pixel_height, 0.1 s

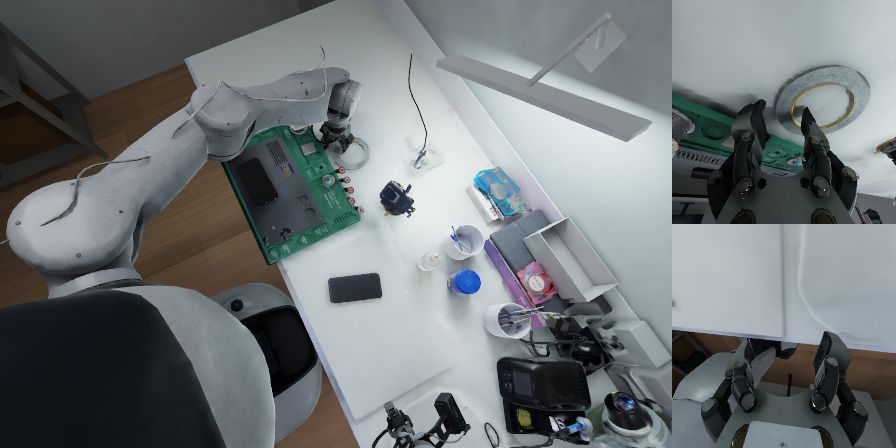R 137 810 -230, -7 99 12, 44 14 -89, 90. L 4 896 515, 0 100 0, 92 0 -40, 44. Camera 911, 0 96 28, 100 0 0

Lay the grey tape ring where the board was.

R398424101500500500501 L337146013500500500456
